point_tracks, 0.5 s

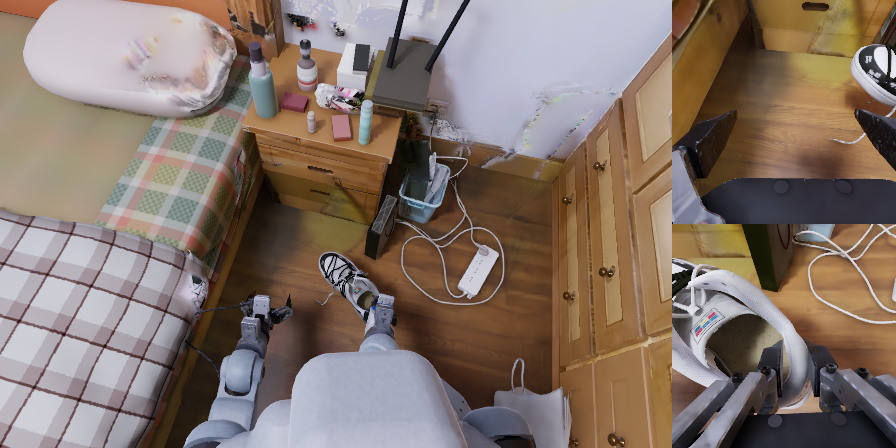R 135 239 1260, 12 -22 97, 98 18 -8, 20. L -187 205 1237, 10 -47 88, 99 10 -6, 101. Camera 1448, 1 -47 -88
0: (380.0, 321.3, 1.144)
1: (374.3, 302.3, 1.262)
2: (387.3, 304.8, 1.258)
10: (262.4, 320.7, 1.132)
11: (293.0, 295.5, 1.233)
12: (252.5, 291.2, 1.241)

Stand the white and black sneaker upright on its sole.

0: (375.1, 334.9, 1.188)
1: (377.0, 317.6, 1.305)
2: (383.2, 319.6, 1.302)
